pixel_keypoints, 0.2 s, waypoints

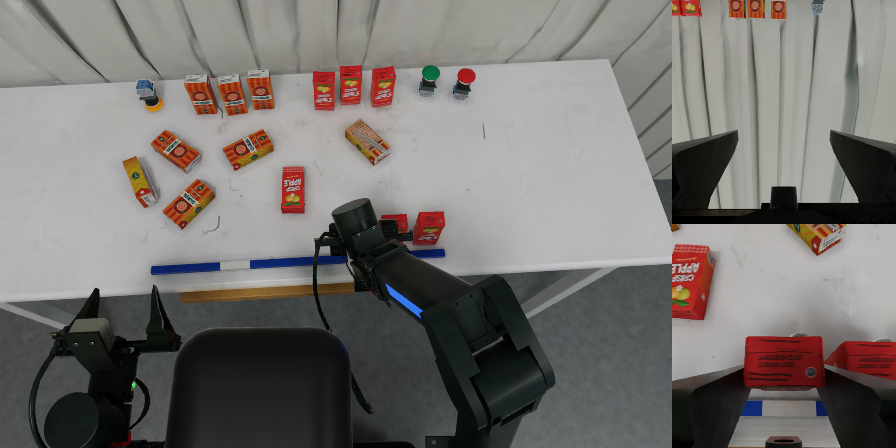R 46 8 905, -4 -23 97, 100 -6 3, 46. L -307 104 690, -4 -91 41, -100 6 2, 84. Camera 927, 0 -39 -92

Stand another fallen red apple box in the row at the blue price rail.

R530534507512509507537507506 L279734500
